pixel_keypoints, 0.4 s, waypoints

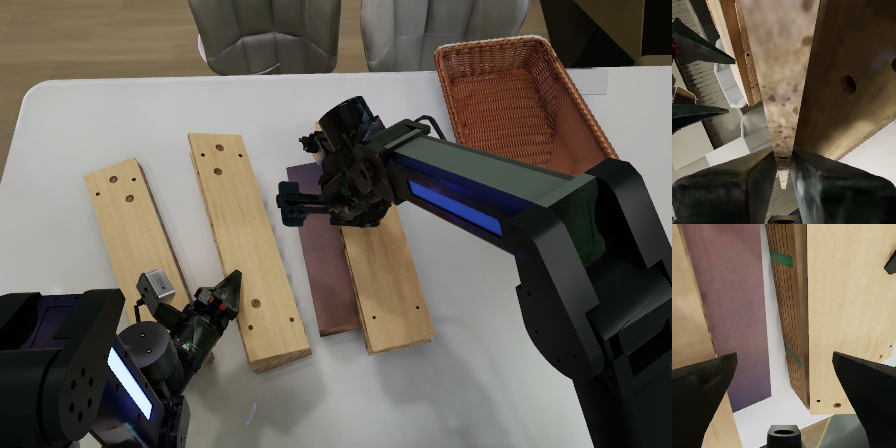R -35 -4 723, -48 30 82, -86 -2 -50, 75. L -145 79 707, 36 -64 67, -45 51 73, 8. Camera 800, 0 -39 -92

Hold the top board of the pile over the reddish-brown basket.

R518454508507498509446496508 L352685505395587501400578509
